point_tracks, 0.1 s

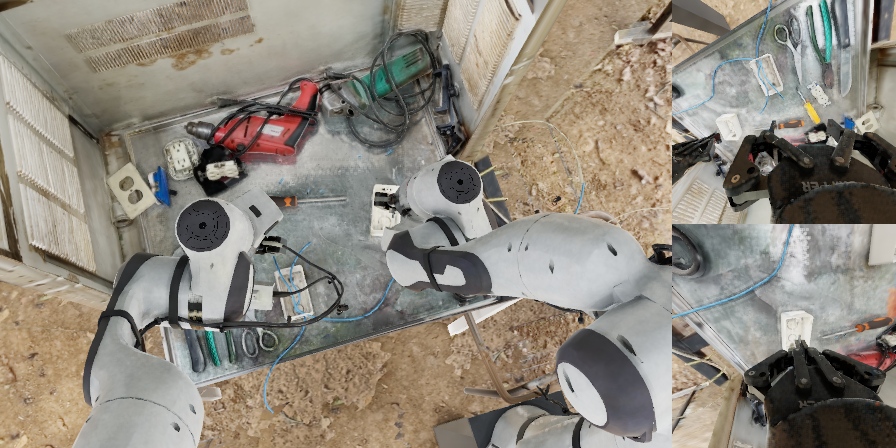R 122 -33 1222, -19 9 98, -97 -14 -18, 8. L -161 41 1086, 1 11 99, -100 -8 2, 88. Camera 1255, 0 -29 -96
0: (413.4, 200.7, 1.104)
1: (401.4, 209.1, 1.224)
2: (388.5, 207.1, 1.219)
10: (236.5, 240.5, 0.967)
11: (219.4, 243.9, 1.088)
12: (277.4, 248.3, 1.085)

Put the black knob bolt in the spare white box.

0: (407.8, 196.5, 1.126)
1: (393.9, 205.3, 1.245)
2: (384.8, 203.9, 1.241)
10: (236.5, 240.5, 0.967)
11: (219.3, 244.0, 1.087)
12: (277.5, 248.3, 1.085)
